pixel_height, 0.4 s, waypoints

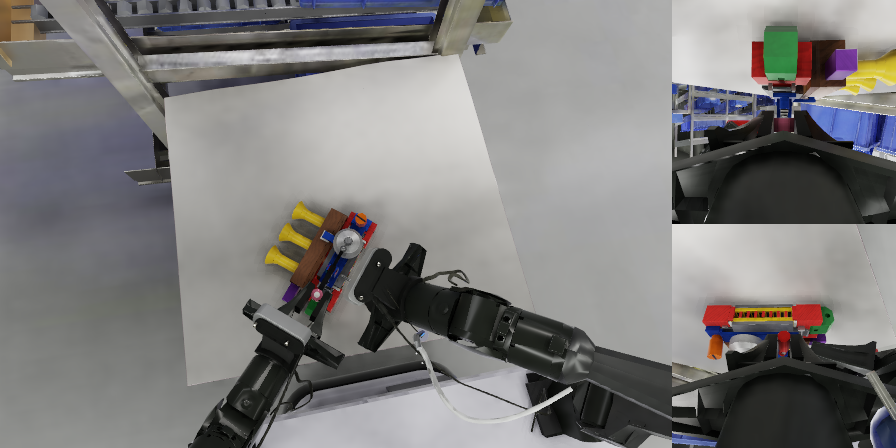R 47 658 87, -51 81 28, -49 -1 -87, 12. L -26 672 74, 46 38 80, -87 2 49, 18. Camera 750, 1 96 27, 100 -1 0

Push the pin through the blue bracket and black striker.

R361284088500501499488 L316296078500500500482
